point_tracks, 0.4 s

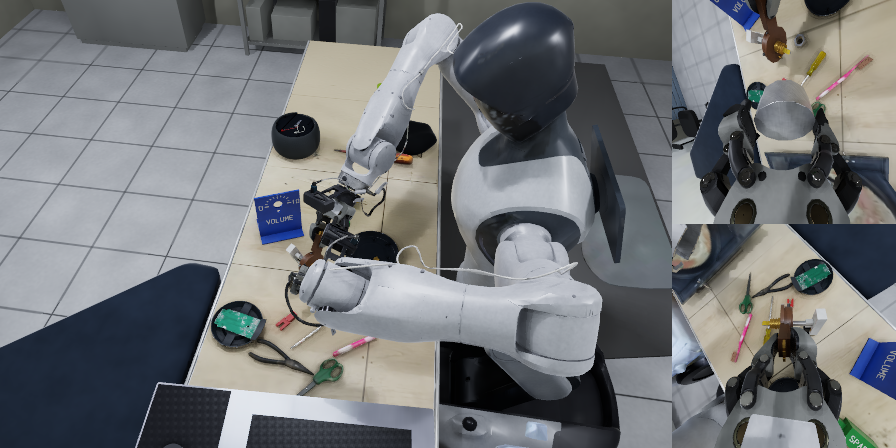R -39 44 1175, -49 87 8, -70 -45 56, 15. L -34 134 1006, -14 11 98, 90 43 8, 78. Camera 1122, 1 -65 -76
0: (344.3, 198.6, 1.165)
1: (324.6, 246.0, 1.165)
2: (314.6, 239.1, 1.185)
10: (327.0, 291.3, 0.888)
11: (341.1, 300.0, 1.010)
12: (297.7, 279.7, 1.002)

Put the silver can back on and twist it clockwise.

0: (344.8, 199.0, 1.166)
1: (323.6, 244.8, 1.176)
2: (316.3, 240.7, 1.177)
10: (335.8, 281.3, 0.893)
11: (339.1, 283.1, 1.015)
12: (313.0, 273.5, 1.008)
